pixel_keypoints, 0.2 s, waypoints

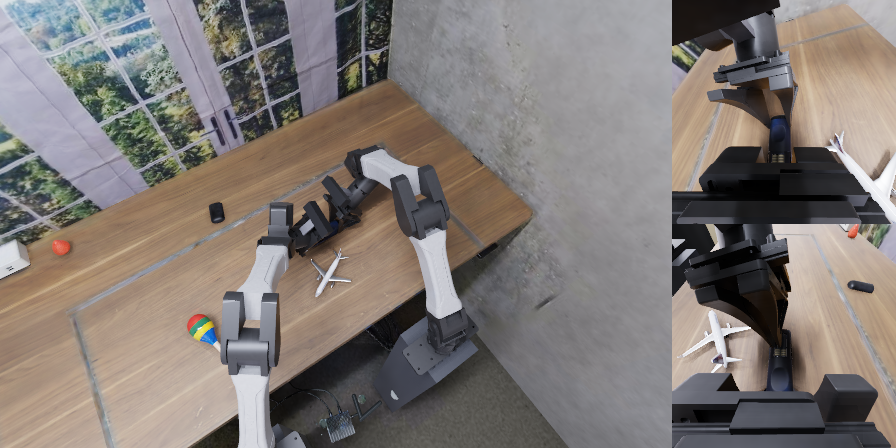R 3 3 1128, -64 69 35, -53 -72 44, 38. L -65 42 1092, 56 -14 81, 52 83 -21, 7. Camera 991, 0 -51 -86

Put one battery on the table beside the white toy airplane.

R529458501506509503498492499 L445528470477520474473511472
